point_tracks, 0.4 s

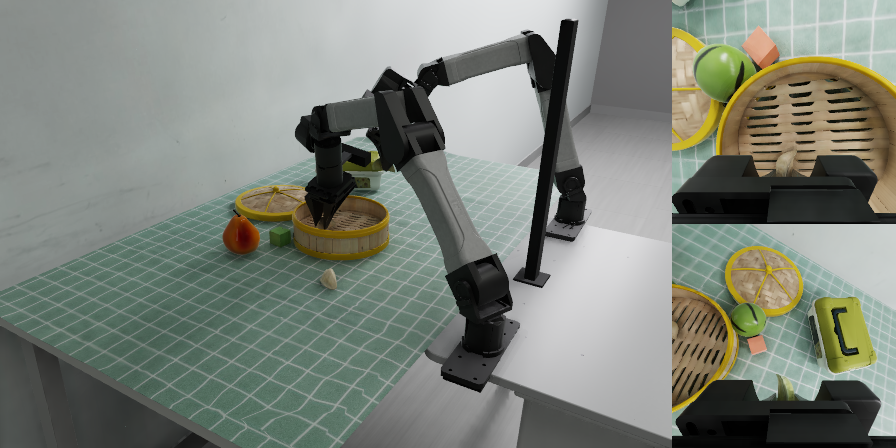R 128 -148 1499, -48 63 60, 18 -60 78, 23. L -34 -3 1353, 4 75 66, 83 34 -44, 20. Camera 594, 0 -91 -41
0: (415.0, 129.1, 1.427)
1: (386.7, 169.0, 1.482)
2: (388.7, 160.0, 1.515)
10: (317.5, 179.8, 1.275)
11: (328.2, 225.9, 1.345)
12: (313.6, 219.8, 1.362)

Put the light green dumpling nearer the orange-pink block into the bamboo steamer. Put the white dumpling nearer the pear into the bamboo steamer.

0: (415.1, 129.1, 1.426)
1: (387.3, 166.5, 1.491)
2: (388.3, 162.2, 1.507)
10: (318.3, 173.6, 1.269)
11: (332.7, 221.5, 1.336)
12: (309.6, 211.4, 1.363)
